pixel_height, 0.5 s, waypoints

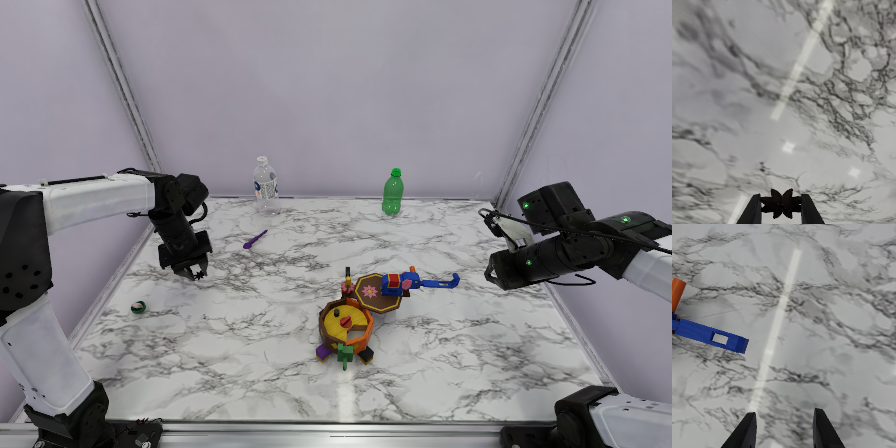R 319 473 421, -14 85 51, 96 -1 27, 30. L -309 563 495, 6 100 6, 90 -8 43, 25. Camera 659, 1 64 77, 100 -1 0

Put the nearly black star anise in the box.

R496274186500500500501 L267264124498479493496
